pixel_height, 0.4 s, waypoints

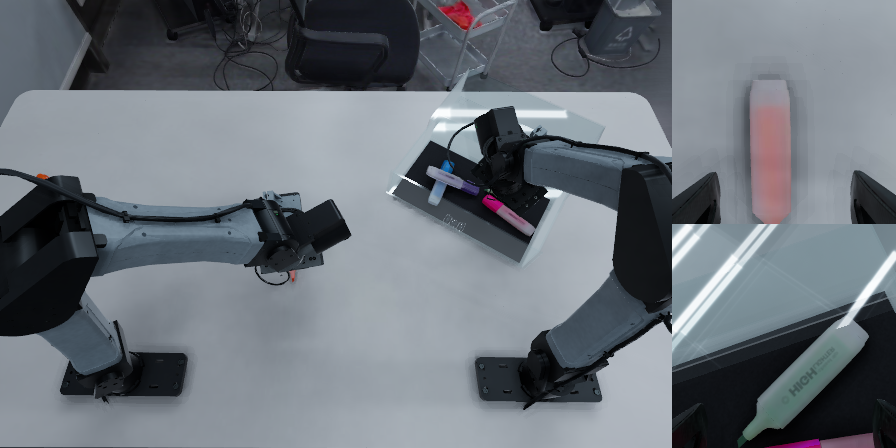R 356 674 454, 44 81 39, 62 4 -78, 82. L -81 686 314, -4 90 43, 99 -3 15, 64. Camera 733, 0 88 47, 100 0 0

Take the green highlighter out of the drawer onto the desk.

R510194035496493494499 L290253019497501505499
